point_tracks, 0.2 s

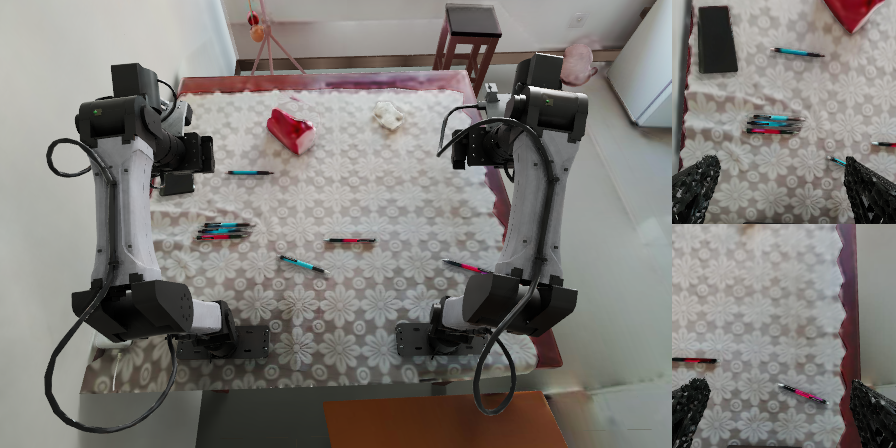R 273 -126 726, -1 5 100, 100 -1 1, 94. L -282 -114 739, 2 7 100, 100 -8 -1, 85. Camera 870, -1 -49 -87
0: (508.8, 141.2, 0.606)
1: (449.5, 158.0, 0.725)
2: (509.1, 157.7, 0.727)
10: (160.3, 148.1, 0.619)
11: (216.8, 162.5, 0.738)
12: (163.2, 167.0, 0.739)

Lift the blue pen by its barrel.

10: (192.0, 166.5, 0.644)
11: (235.7, 176.8, 0.765)
12: (193.7, 191.7, 0.761)
